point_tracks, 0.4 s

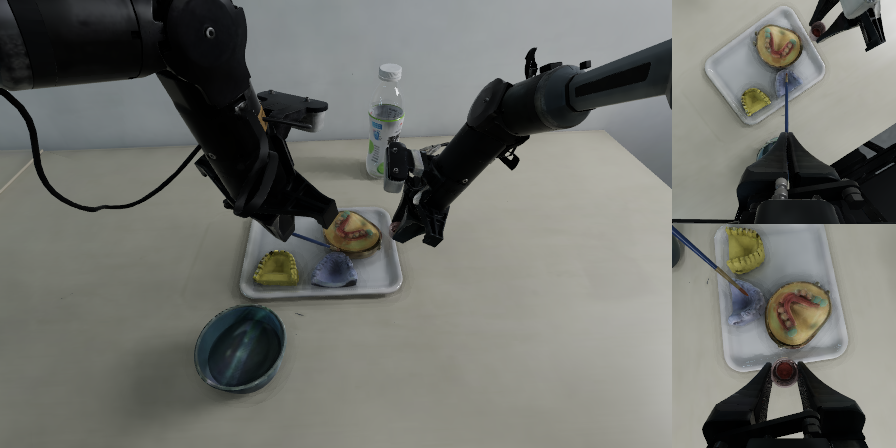R 105 6 559, -42 61 67, 10 -71 70, 30. L -60 3 389, 17 58 80, 83 35 -43, 3. Camera 464, -2 -71 -71
0: (448.5, 175.4, 0.478)
1: (401.6, 238.9, 0.541)
2: (400.5, 216.6, 0.576)
10: (241.4, 146.5, 0.294)
11: (290.7, 230.5, 0.385)
12: (275.3, 223.3, 0.394)

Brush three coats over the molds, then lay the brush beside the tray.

0: (448.5, 175.3, 0.477)
1: (401.4, 236.3, 0.545)
2: (400.6, 218.8, 0.572)
10: (241.4, 152.3, 0.306)
11: (287.8, 232.0, 0.398)
12: (274.4, 226.3, 0.406)
